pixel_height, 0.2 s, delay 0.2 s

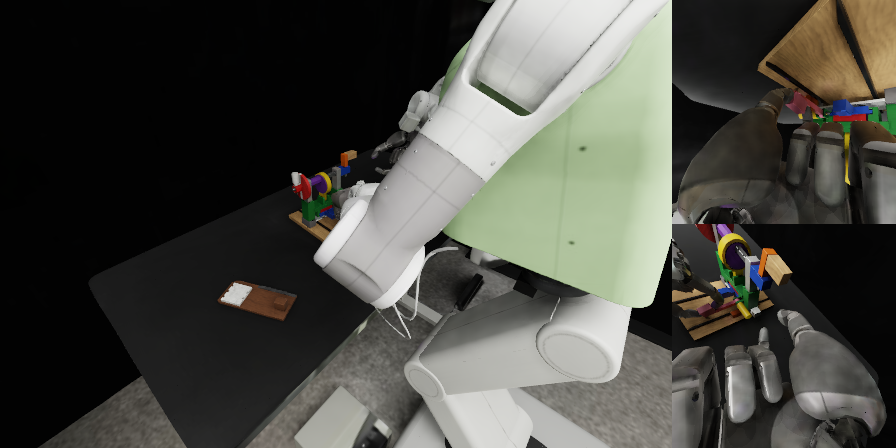R 125 402 907, -95 31 -9, -31 -85 43, 29, tips -46 -77 197, -44 -113 198, -24 -79 96, -4 -83 91, 16 -88 80. L 56 513 770, 4 92 39, -68 -26 68, 25, tips -43 78 196, -44 112 197, -25 76 99, -5 79 94, 14 82 85. Camera 564, 0 57 82, 100 0 0

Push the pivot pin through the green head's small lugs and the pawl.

R376163163500500500503t500500500i500500500 L355218046505500505475t500500500i500500500r500500500
